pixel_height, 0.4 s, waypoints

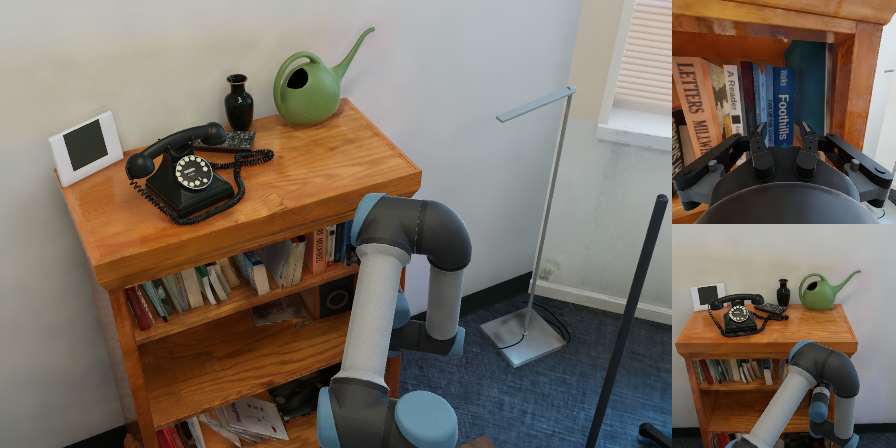R 74 1354 1705, -22 0 98, 97 5 22, 53. Camera 1450, 0 61 79, 100 0 0

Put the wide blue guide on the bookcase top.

R368237095500500500501
